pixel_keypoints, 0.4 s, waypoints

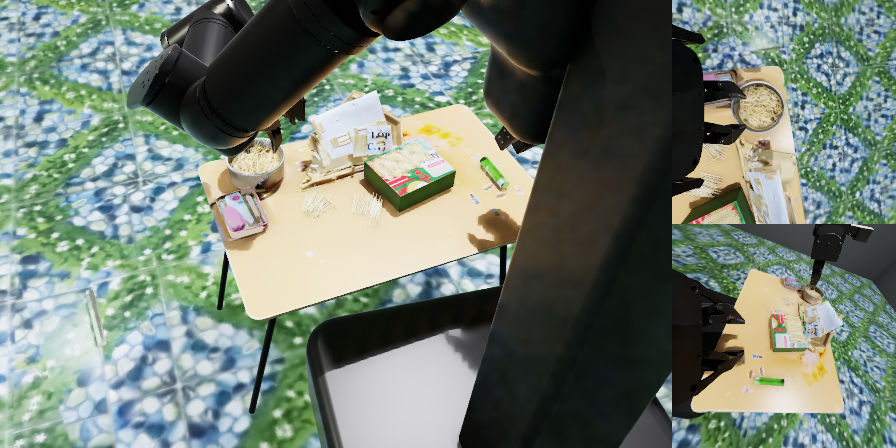R 301 -140 1086, -57 51 65, 75 -1 66, 41. L -141 -148 1179, -6 50 87, 98 -13 14, 41. Camera 835, 0 -70 -71

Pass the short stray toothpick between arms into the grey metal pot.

R730313500663377498684381501 L436334451456400454420413447
